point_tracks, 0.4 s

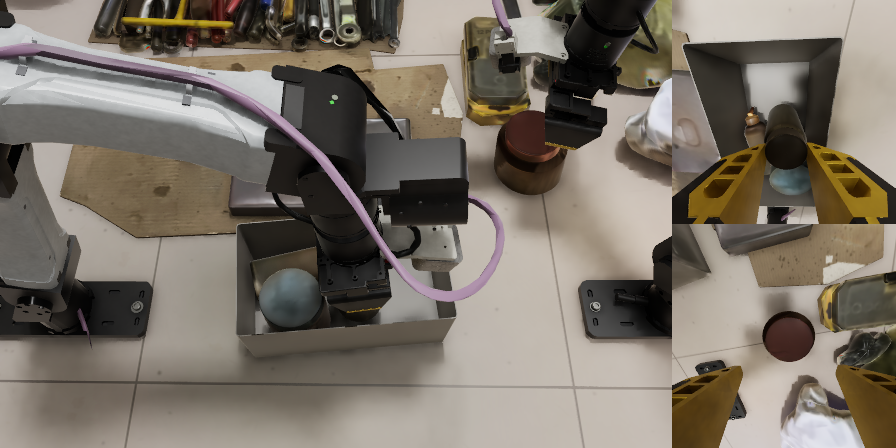R 256 -140 711, -8 46 88, 19 -86 47, 94. L 26 51 635, 14 45 88, 8 88 -47, 39. Camera 707, -5 -47 -88
0: (605.2, 25.1, 0.605)
1: (555.9, 142.0, 0.684)
2: (558.2, 66.3, 0.737)
10: (346.1, 219.7, 0.529)
11: (363.8, 299.7, 0.621)
12: (358.1, 247.6, 0.648)

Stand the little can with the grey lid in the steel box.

0: (605.2, 25.1, 0.605)
1: (555.9, 142.2, 0.684)
2: (558.1, 66.2, 0.737)
10: (319.8, 227.3, 0.543)
11: (345.0, 287.6, 0.643)
12: (343.4, 270.2, 0.652)
